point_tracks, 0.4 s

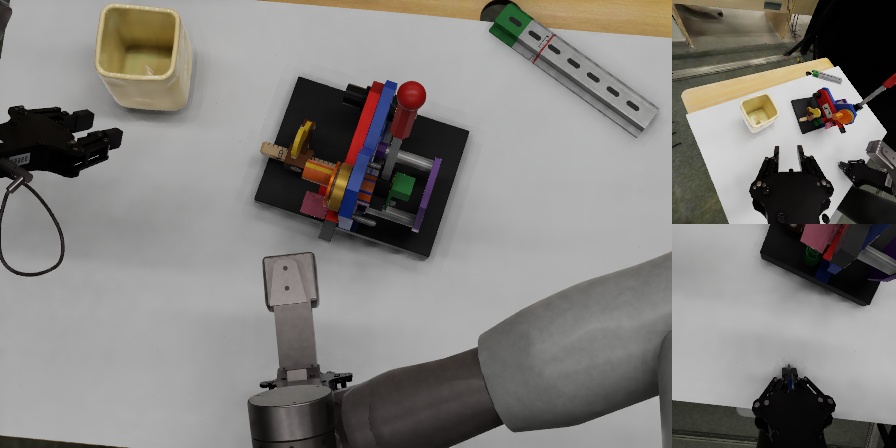R -28 159 1063, 0 -5 100, 100 -7 0, 8. L -221 -86 954, 59 -24 77, 77 46 -45, 32. Camera 1087, 0 -20 -98
0: (305.7, 405.4, 0.943)
1: (295.3, 380.6, 1.063)
2: (322.6, 378.6, 1.063)
10: (-17.2, 154.6, 0.861)
11: (113.7, 142.4, 0.942)
12: (76.1, 118.4, 0.965)

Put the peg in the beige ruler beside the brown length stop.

0: (305.8, 405.5, 0.939)
1: (299.2, 380.3, 1.059)
2: (318.9, 378.9, 1.059)
10: (-17.3, 154.6, 0.861)
11: (114.1, 142.8, 0.942)
12: (75.5, 118.2, 0.966)
